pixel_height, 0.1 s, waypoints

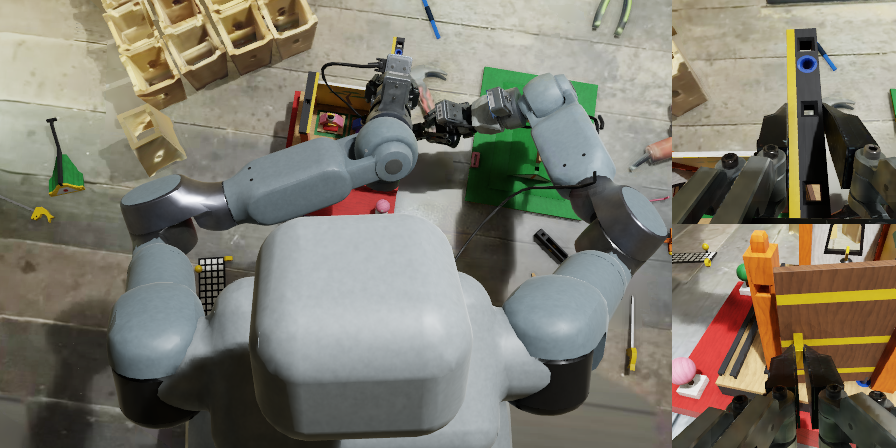R 130 1397 417, -87 48 -8, -10 0 100, 6. L 107 1252 498, 11 70 71, 99 1 -16, 21. Camera 1544, 0 99 17, 100 0 0

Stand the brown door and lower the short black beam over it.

R401136147500500500494 L392097276502502507479
